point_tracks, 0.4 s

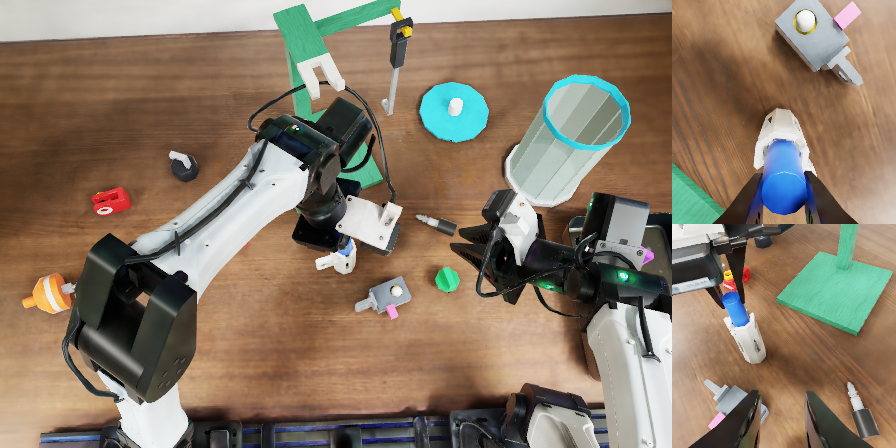R 170 24 746, -75 -24 61, 54 -75 38, 23. L 8 21 811, 25 43 86, -33 88 -35, 21. Camera 890, -1 -36 -93
0: (551.8, 267.4, 0.672)
1: (455.5, 254.0, 0.738)
2: (470.1, 229.7, 0.754)
10: (318.5, 199.2, 0.707)
11: (336.8, 250.9, 0.804)
12: (346.0, 225.8, 0.818)

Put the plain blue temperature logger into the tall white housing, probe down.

0: (551.8, 267.5, 0.672)
1: (455.5, 254.1, 0.738)
2: (470.1, 229.8, 0.754)
10: (319.9, 204.0, 0.722)
11: (339.4, 248.4, 0.822)
12: (343.7, 236.4, 0.829)
